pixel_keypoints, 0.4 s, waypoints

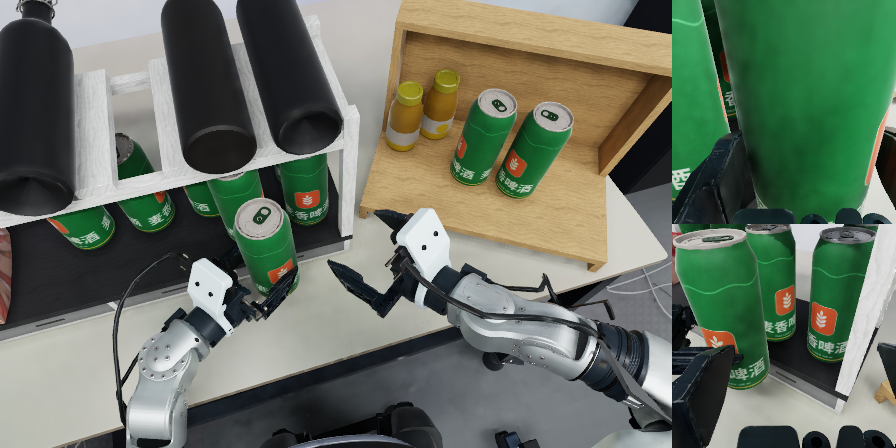R 28 19 547, -75 -43 50, 64 -65 41, 85. L -84 45 600, 60 -66 45, 80 51 -32, 65. Camera 681, 0 -50 -87

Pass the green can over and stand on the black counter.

R654586530544527538608457525 L357658482434552496385520476
